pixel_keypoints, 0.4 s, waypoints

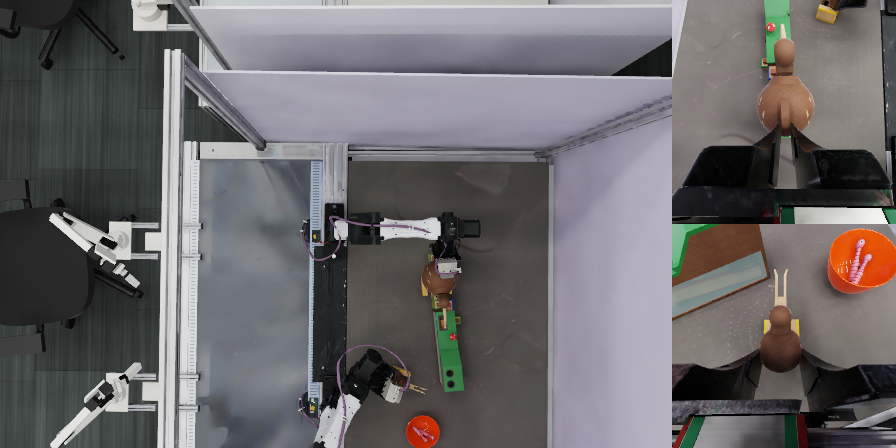R 196 531 1936, 82 28 50, -33 94 2, 54. L 344 137 1830, 7 84 54, -100 7 2, 13. Camera 2009, -3 -2 -100

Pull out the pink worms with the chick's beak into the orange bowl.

R529722500562708500551752500 L606517500595563501615561500
